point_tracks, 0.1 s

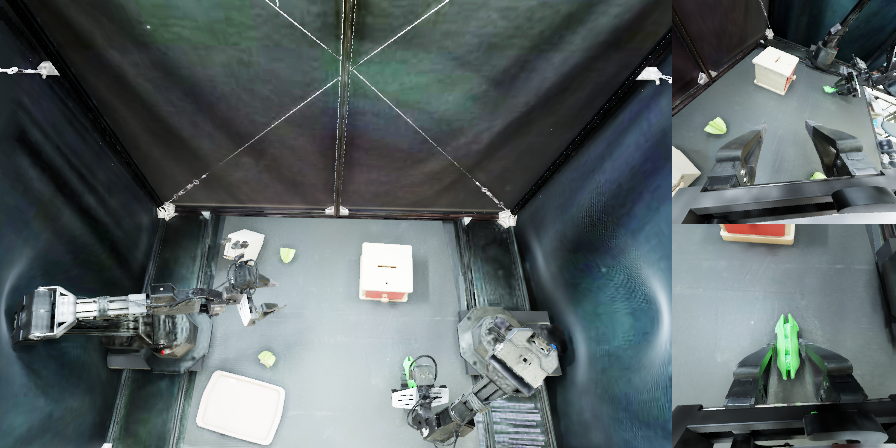R 217 435 1148, -6 -31 95, 100 -5 5, 32. L -156 191 1070, 85 1 53, 36 73 -58, 61. Camera 1232, 2 -45 -89
0: (422.0, 404.9, 1.034)
1: (402.0, 374.7, 1.147)
2: (419.7, 373.5, 1.149)
10: (234.4, 298.7, 1.006)
11: (282.3, 307.6, 1.047)
12: (274.1, 282.6, 1.094)

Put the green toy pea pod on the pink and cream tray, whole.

0: (422.7, 404.8, 1.027)
1: (403.7, 374.3, 1.139)
2: (419.3, 373.2, 1.142)
